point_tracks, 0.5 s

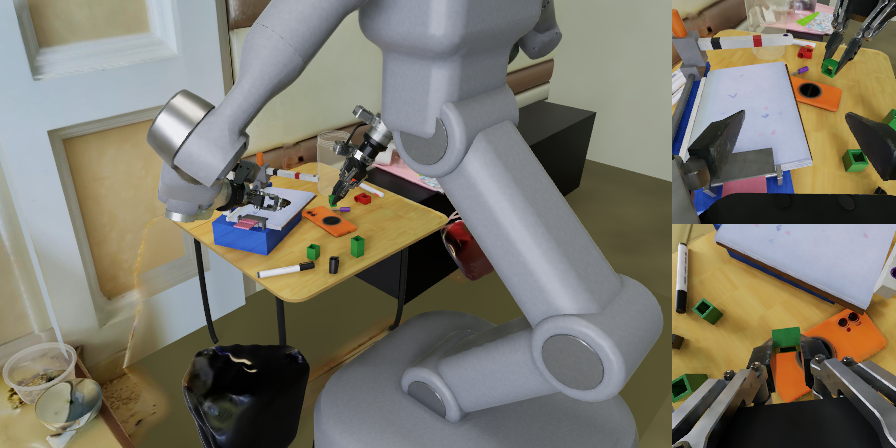R -6 -62 1413, -56 78 26, -25 -46 85, 24. L -148 -61 1309, 48 0 88, 85 25 -47, 88. Camera 713, 0 -88 -48
0: (360.3, 162.2, 1.382)
1: (335.6, 203.6, 1.394)
2: (331.5, 196.5, 1.431)
10: (242.7, 196.4, 1.204)
11: (292.6, 204.0, 1.284)
12: (256.6, 193.7, 1.334)

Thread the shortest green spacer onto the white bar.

0: (361.4, 151.1, 1.383)
1: (332.9, 186.2, 1.427)
2: (333.6, 183.0, 1.444)
10: (242.8, 196.5, 1.204)
11: (292.7, 204.1, 1.284)
12: (256.7, 193.8, 1.334)
